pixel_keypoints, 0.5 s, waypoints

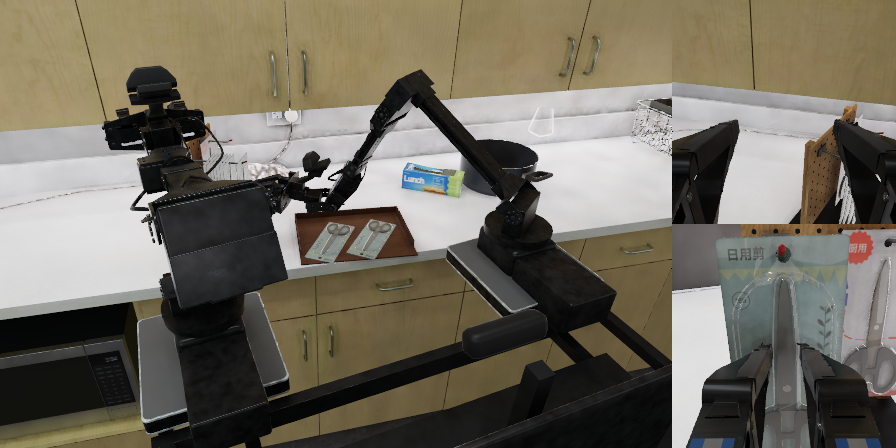R -211 -93 1201, -97 -20 13, 22 -52 82, 18. L -327 -195 847, -43 -51 74, 90 -22 37, 65. Camera 747, 0 -85 -53

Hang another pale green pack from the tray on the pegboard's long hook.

R454458503406449506411440500 L325373500339328500288338500
